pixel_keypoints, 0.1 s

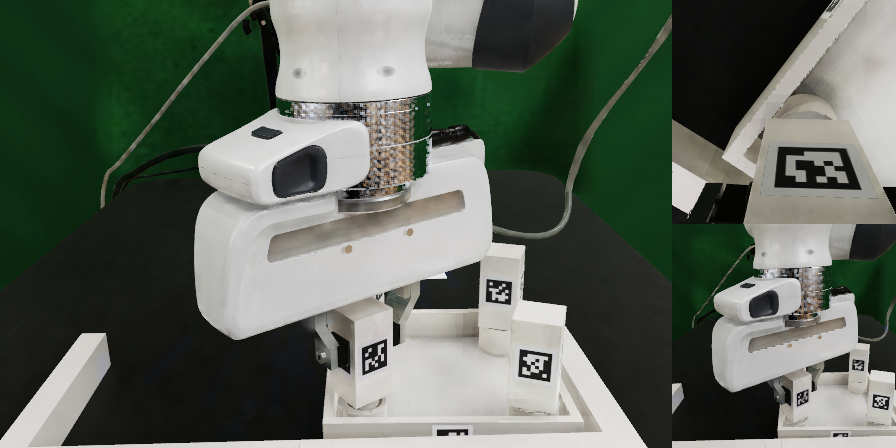R 16 73 434, 4 95 31, 82 -21 53, 30. Camera 283, -3 -95 -31

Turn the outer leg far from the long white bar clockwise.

R517409491487687522558685458
